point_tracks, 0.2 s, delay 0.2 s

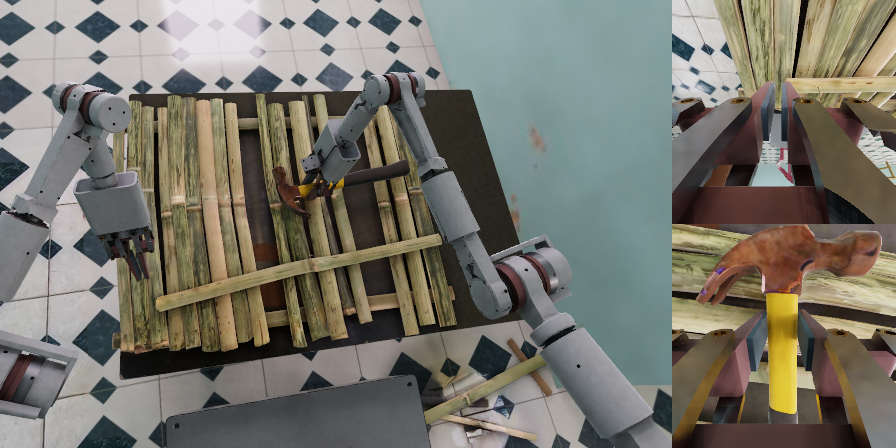R -57 -75 902, -38 41 83, -32 -90 30, 25. L -349 84 743, -2 78 63, 95 -18 25, 6. Camera 873, 17 -36 -92
0: (329.9, 159.7, 0.802)
1: (313.0, 198.5, 0.895)
2: (306.7, 180.4, 0.908)
10: (120.3, 218.1, 0.667)
11: (149.1, 269.1, 0.747)
12: (133.3, 272.2, 0.740)

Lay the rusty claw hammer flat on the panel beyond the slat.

0: (328.6, 163.3, 0.813)
1: (310.1, 196.7, 0.909)
2: (307.3, 188.7, 0.915)
10: (120.3, 218.1, 0.667)
11: (149.5, 269.0, 0.747)
12: (132.9, 272.3, 0.740)
